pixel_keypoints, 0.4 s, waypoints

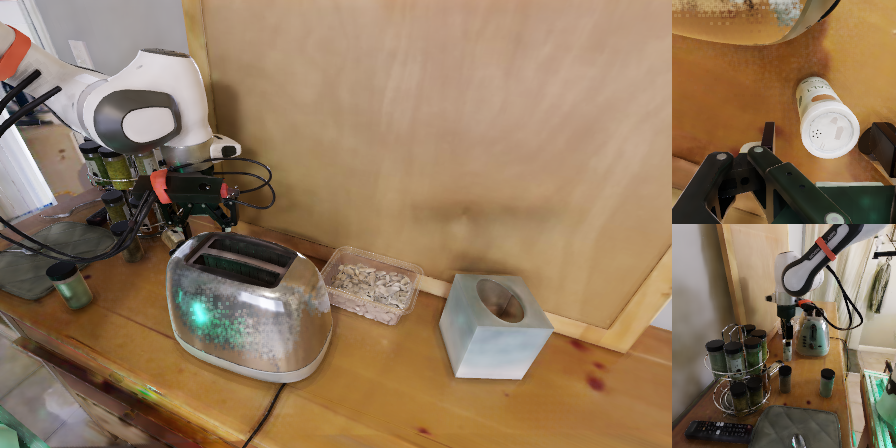R -266 29 677, -5 82 57, -100 -2 -6, 72. Camera 519, 5 -82 -58

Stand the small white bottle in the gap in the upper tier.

R359449499382525499359525503
